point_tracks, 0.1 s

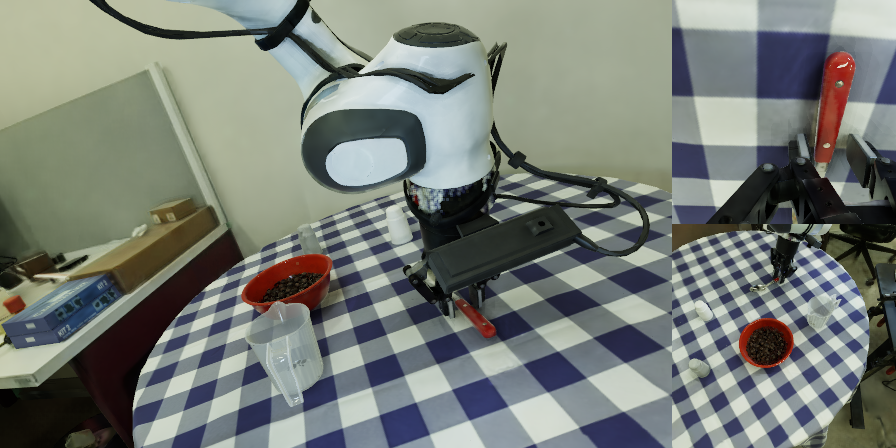R 165 104 546, 24 77 58, -94 34 -7, 35. Camera 326, -31 -90 -31
0: (454.9, 233.8, 0.476)
1: (481.0, 295.8, 0.548)
2: (442.6, 310.7, 0.545)

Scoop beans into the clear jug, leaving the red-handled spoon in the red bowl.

0: (455.8, 235.1, 0.477)
1: (480.6, 297.2, 0.549)
2: (444.4, 311.4, 0.546)
